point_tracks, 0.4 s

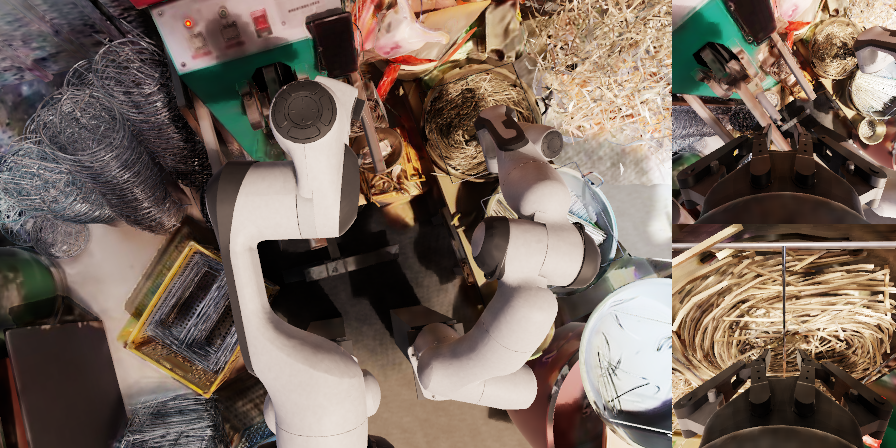R 485 -293 1294, -13 -30 94, -95 31 -3, 43. L -17 -124 746, 5 -2 100, 94 33 -4, 36. Camera 1752, 0 -10 -99
0: (507.5, 136.1, 1.181)
1: (496.7, 129.4, 1.295)
2: (478.4, 135.4, 1.293)
10: (321.0, 145.7, 0.626)
11: (341.0, 161.7, 0.745)
12: (312.2, 151.7, 0.747)

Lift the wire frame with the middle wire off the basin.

0: (507.4, 136.0, 1.180)
1: (496.6, 129.3, 1.294)
2: (478.2, 135.3, 1.292)
10: (321.1, 145.6, 0.626)
11: (341.0, 161.6, 0.745)
12: (312.3, 151.7, 0.747)
